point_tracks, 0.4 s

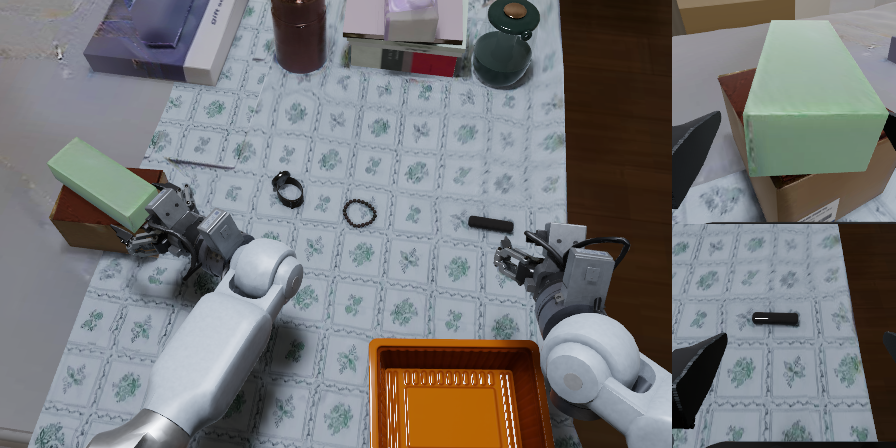R 298 28 929, 12 -39 92, 99 13 -7, 97. L -335 -31 1043, -81 -36 46, 56 -71 43, 98. Camera 1015, 0 -51 -86
0: (555.2, 281.0, 0.819)
1: (498.5, 237.6, 0.933)
2: (579.4, 247.9, 0.924)
10: (183.7, 231.5, 0.988)
11: (157.0, 180.6, 1.068)
12: (107.1, 230.5, 1.018)

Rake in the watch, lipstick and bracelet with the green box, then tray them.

0: (534.6, 257.1, 0.887)
1: (483.4, 227.4, 1.007)
2: (558.7, 238.2, 0.997)
10: (209.6, 208.1, 0.936)
11: (186.3, 161.7, 1.027)
12: (135.4, 205.9, 0.981)
